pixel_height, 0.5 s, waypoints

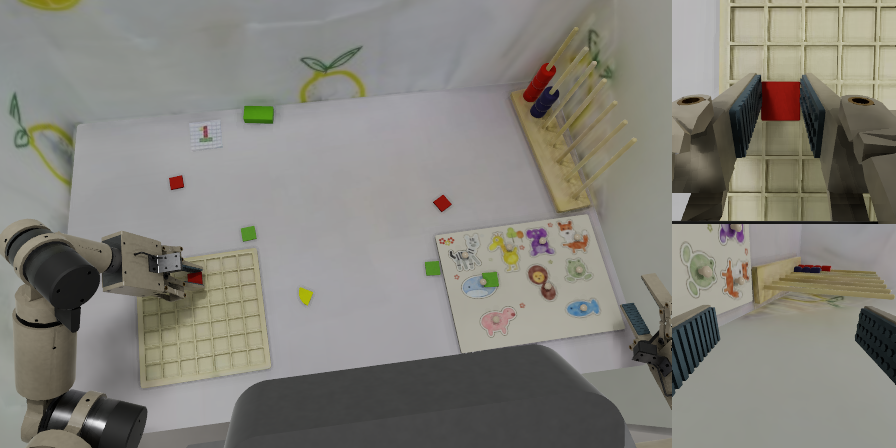R 465 775 152, -12 35 93, -7 -94 35, 76. L -247 865 192, 39 92 7, 17 0 -99, 24. Camera 904, 0 95 32, 100 0 0

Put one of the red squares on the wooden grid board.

L197281024500502500495
